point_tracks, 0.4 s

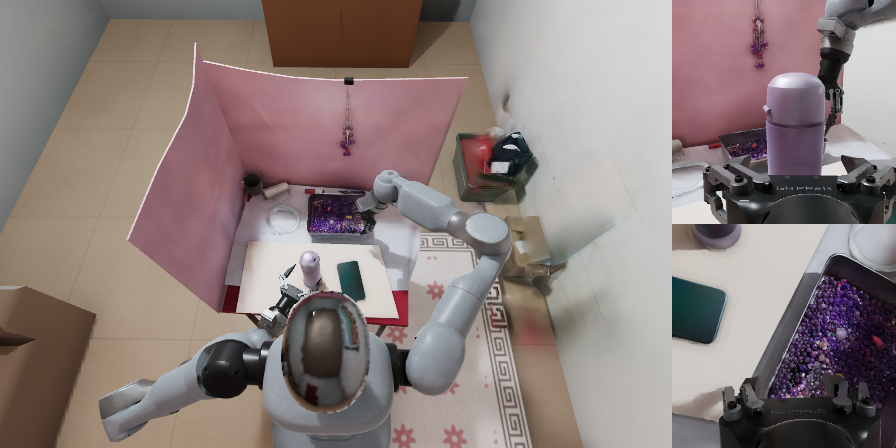R 81 10 1358, -30 42 85, -43 -86 28, 68. L -95 162 1217, 49 -69 53, 87 44 -23, 101. Camera 1294, 0 -47 -88
0: (368.6, 212.5, 1.256)
1: (361.9, 236.4, 1.346)
2: (351.8, 216.9, 1.370)
10: (289.3, 298.6, 1.153)
11: (323.7, 278.9, 1.203)
12: (294.0, 262.7, 1.231)

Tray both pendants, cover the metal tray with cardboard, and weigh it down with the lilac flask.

0: (370.0, 223.4, 1.237)
1: (369.2, 247.4, 1.332)
2: (349.8, 226.9, 1.350)
10: (292.4, 293.9, 1.164)
11: (326.4, 274.6, 1.214)
12: (296.8, 258.6, 1.242)
